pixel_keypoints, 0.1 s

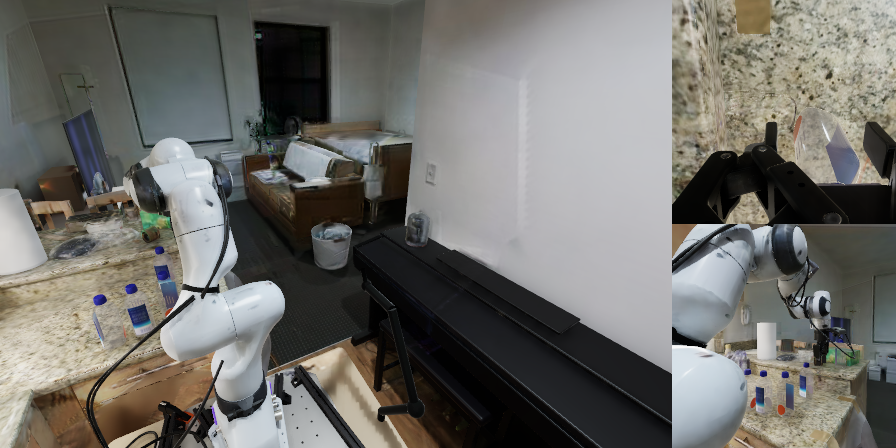R -627 65 1241, -2 91 42, 48 37 -79, 66. Camera 757, 0 -91 -41

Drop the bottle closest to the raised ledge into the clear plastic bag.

R313467438321507438321518442
